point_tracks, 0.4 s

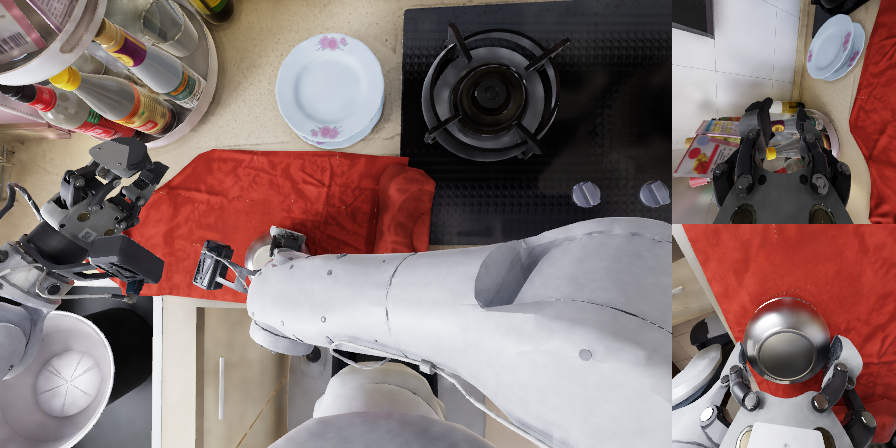R -103 67 693, -23 -9 97, 29 -96 -2, 110. L -220 -74 463, 60 -76 26, 20 45 87, 29. Camera 700, -12 -2 -99
0: (284.1, 277.4, 0.577)
1: (266.0, 297.9, 0.694)
2: (287.4, 226.7, 0.692)
10: (67.3, 239.9, 0.433)
11: (159.3, 172.5, 0.485)
12: (133.3, 147.5, 0.442)

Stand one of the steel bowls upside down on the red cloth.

0: (284.0, 275.8, 0.585)
1: (264.7, 298.8, 0.702)
2: (288.2, 222.7, 0.700)
10: (67.5, 240.0, 0.433)
11: (159.6, 172.9, 0.486)
12: (133.1, 147.4, 0.442)
